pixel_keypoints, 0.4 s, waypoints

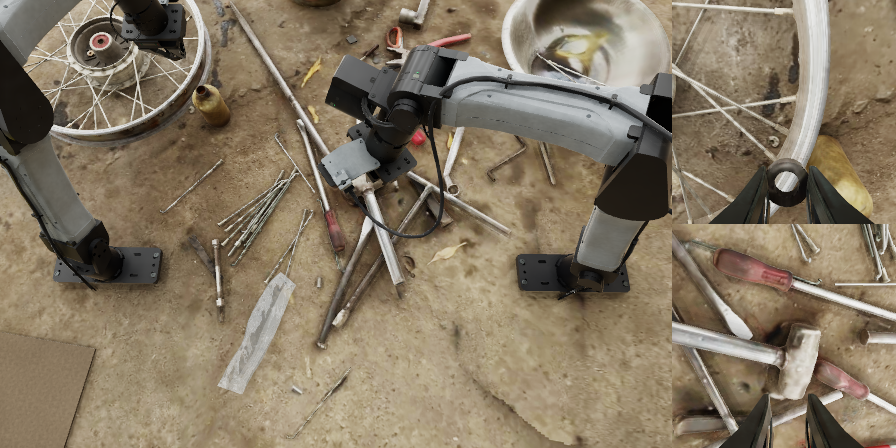R 54 -89 688, -19 32 93, -56 -81 16, 22. L -310 -331 772, 4 16 99, 100 1 -4, 25. Camera 767, -1 -29 -96

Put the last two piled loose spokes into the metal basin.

R471442547470501535453486528 L226151498276216501256226493
